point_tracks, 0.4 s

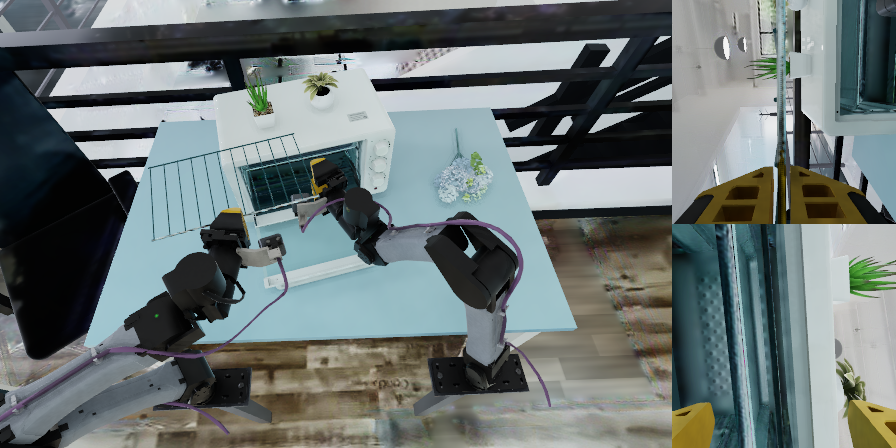R -51 -121 861, -56 -72 40, 4 -51 -86, 61. L -182 -17 665, 8 -82 57, 2 57 82, 4. Camera 893, -2 -54 -84
0: (343.4, 208.9, 0.813)
1: (314.9, 183.6, 0.895)
2: (314.5, 162.3, 0.826)
10: (220.7, 272.9, 0.597)
11: (238.9, 218.4, 0.675)
12: (235.8, 210.7, 0.655)

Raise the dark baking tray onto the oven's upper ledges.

0: (344.2, 218.4, 0.823)
1: (316.8, 198.6, 0.917)
2: (313.9, 176.4, 0.853)
10: (220.6, 272.9, 0.597)
11: (238.6, 217.7, 0.673)
12: (236.0, 211.3, 0.657)
